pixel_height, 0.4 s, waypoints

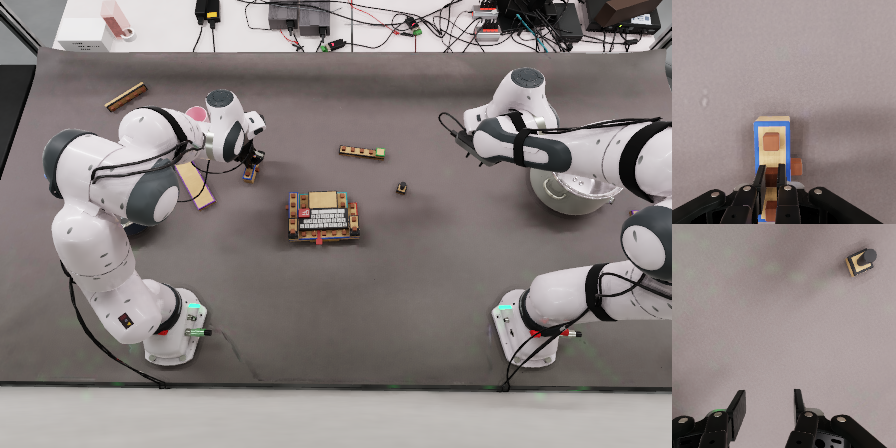R 408 1041 587, 0 100 0, -74 1 68, 44. L -305 1169 639, 0 100 0, 98 0 -19, 13. Camera 1214, -1 94 34, 100 1 0

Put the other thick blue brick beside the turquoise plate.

R476158173500500500499 L251155093504500495487
